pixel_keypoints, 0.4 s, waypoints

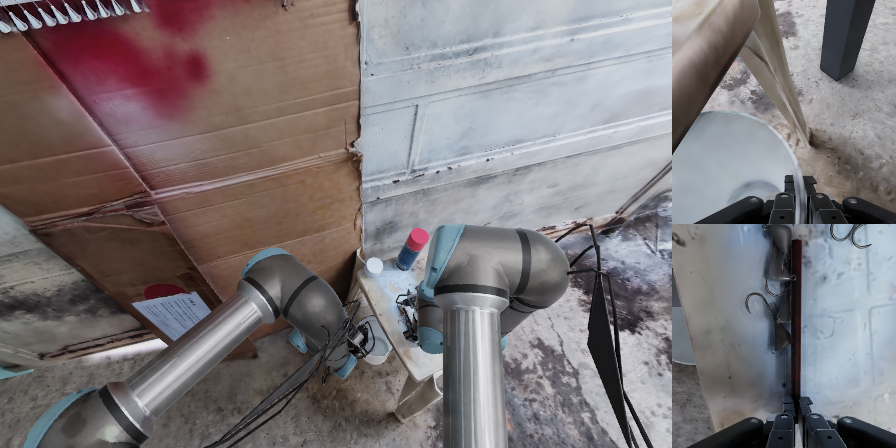R 291 405 1154, 7 72 69, 96 -25 16, 7. L 104 477 1240, 50 73 46, -69 66 -31, 10. Camera 1663, -6 -56 -82

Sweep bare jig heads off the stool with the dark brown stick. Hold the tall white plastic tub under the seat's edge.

R584648501579676500584674499 L512663500526694501529689499
